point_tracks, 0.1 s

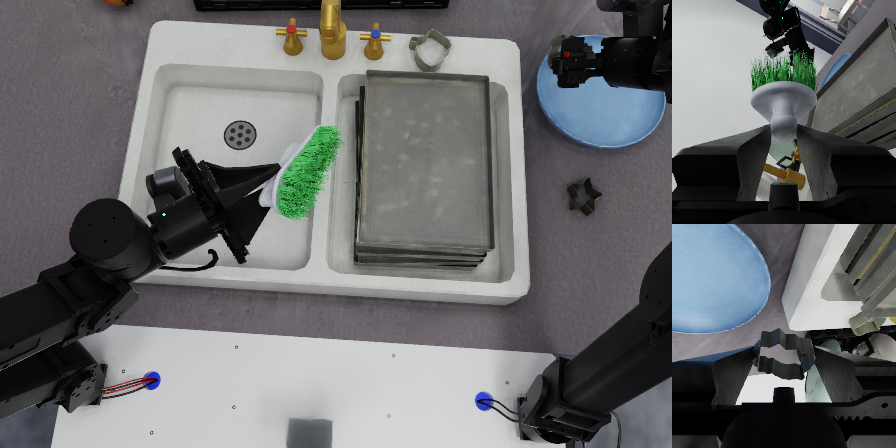R 325 -223 784, -29 -30 91, -96 10 -27, 60. L -69 -51 650, 87 -48 13, 24 64 73, 23. Camera 816, 1 -31 -95
0: (641.4, 65.6, 0.675)
1: (598.2, 60.5, 0.795)
2: (548.5, 61.9, 0.773)
10: (179.0, 229.6, 0.635)
11: (280.7, 191.9, 0.665)
12: (268.6, 165.6, 0.634)

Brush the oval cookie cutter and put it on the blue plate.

0: (655.1, 45.3, 0.711)
1: (614.0, 59.0, 0.831)
2: (588.5, 56.8, 0.827)
10: (179.0, 229.5, 0.634)
11: (277.6, 185.0, 0.657)
12: (271.9, 172.7, 0.642)
